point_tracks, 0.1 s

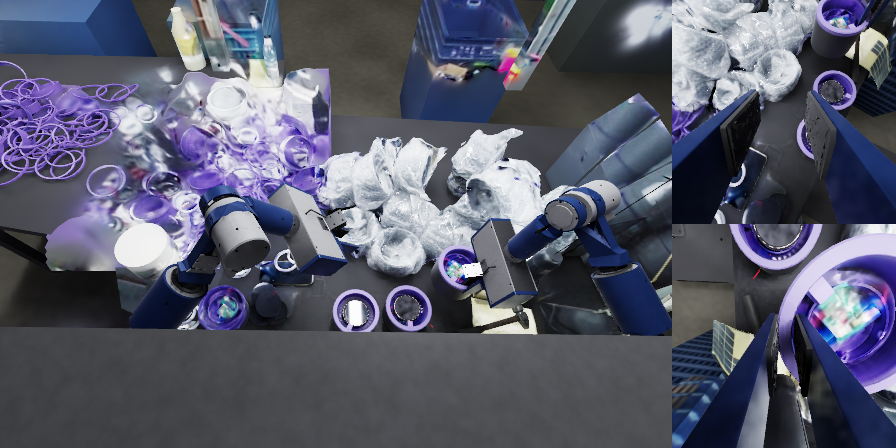R 304 143 729, -11 52 85, -3 -85 52, 11. L 21 34 649, 54 19 82, 42 78 -46, 33. Base. Head 0 60. Camera 876, 3 -51 -86
0: (497.7, 265.3, 0.627)
1: (471.1, 293.4, 0.721)
2: (467.7, 280.6, 0.737)
10: (310.4, 230.6, 0.551)
11: (352.0, 251.6, 0.637)
12: (340.5, 230.5, 0.662)
base: (0.000, 0.000, 0.000)
head: (0.000, 1.049)

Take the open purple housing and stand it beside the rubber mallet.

0: (489.7, 267.2, 0.656)
1: (463.7, 290.8, 0.754)
2: (461.8, 282.7, 0.764)
10: (310.5, 230.5, 0.551)
11: (352.0, 251.5, 0.637)
12: (340.5, 230.4, 0.662)
head: (0.000, 1.048)
